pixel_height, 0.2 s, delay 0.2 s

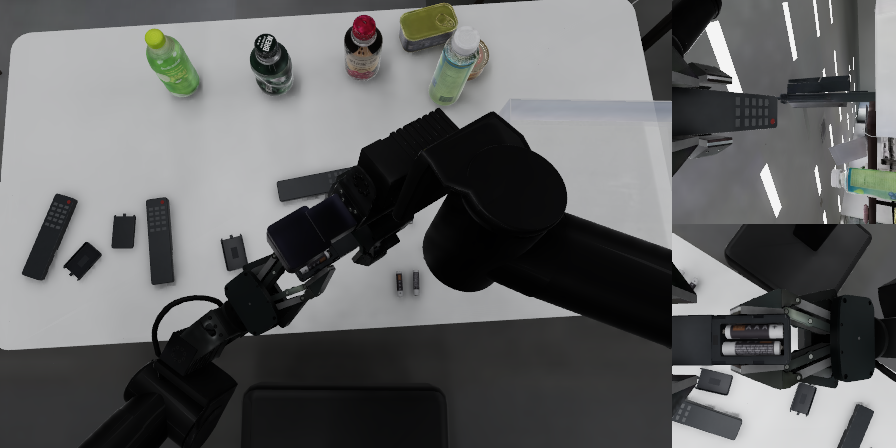R 7 623 112, -23 96 -15, -56 0 83, 54. L -38 635 82, 78 -33 53, -57 0 82, 38. Camera 853, -2 98 20, 100 2 0

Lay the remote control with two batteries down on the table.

R347235223500500500466 L314259217500500500484
